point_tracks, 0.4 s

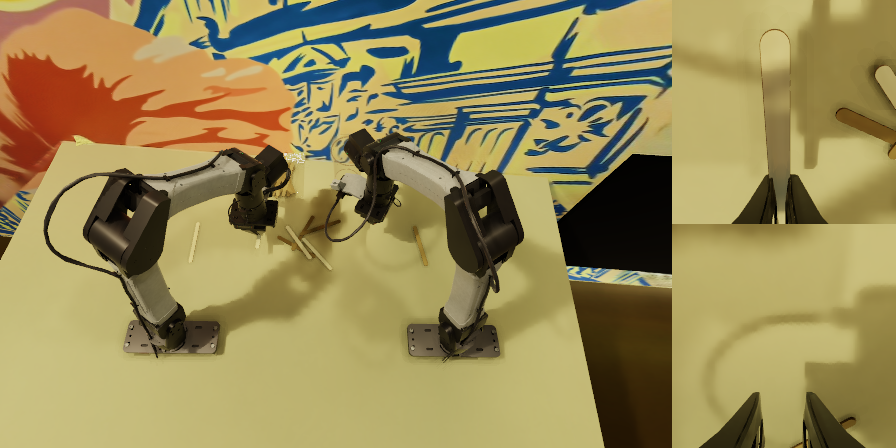R 90 -18 962, -1 47 88, 46 -78 43, 22. L -186 15 967, -3 49 87, 100 7 0, 8. Camera 925, 2 -47 -88
0: (378.7, 189.1, 0.856)
1: (369.5, 223.4, 0.953)
2: (377.0, 209.8, 0.971)
10: (251.5, 203.4, 0.863)
11: (264.9, 230.5, 0.967)
12: (253.2, 229.8, 0.967)

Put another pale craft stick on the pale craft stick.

0: (349.8, 181.1, 0.844)
1: (346.8, 217.7, 0.940)
2: (347.8, 202.1, 0.960)
10: (218.1, 204.0, 0.850)
11: (234.8, 231.5, 0.954)
12: (223.9, 230.9, 0.954)
